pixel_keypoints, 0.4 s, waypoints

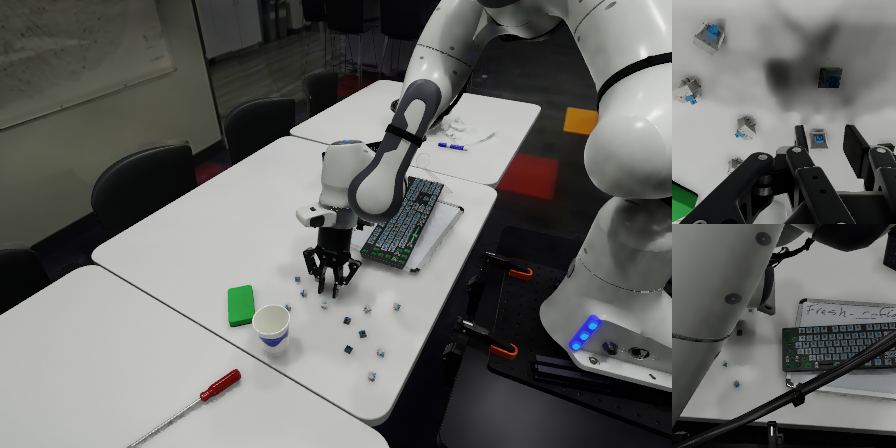R -18 154 881, -11 94 33, 91 23 -34, 34. Camera 689, -2 -80 -60

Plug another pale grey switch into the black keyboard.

R498538509483604504501613508
